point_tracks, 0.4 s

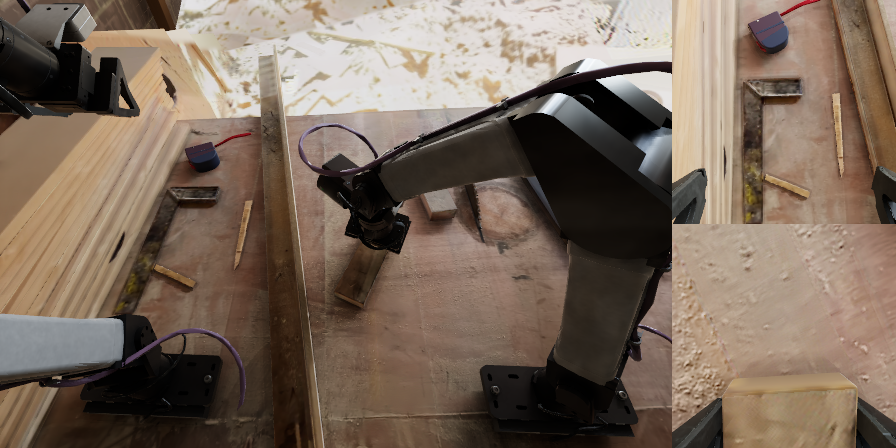R 89 24 653, 18 28 94, 91 32 -27, 58. L -323 -157 427, 3 8 100, 100 2 -3, 89. Camera 562, -2 -59 -81
0: (375.7, 218.9, 0.539)
1: (361.7, 229.6, 0.663)
2: (397.2, 242.1, 0.642)
10: (0.7, 53.0, 0.307)
11: (136.7, 108.7, 0.425)
12: (57.8, 107.7, 0.428)

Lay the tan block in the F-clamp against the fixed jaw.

0: (379.6, 201.1, 0.504)
1: (374.6, 219.4, 0.622)
2: (392.4, 226.0, 0.612)
10: (0.6, 53.1, 0.307)
11: (136.7, 108.6, 0.425)
12: (57.9, 107.7, 0.428)
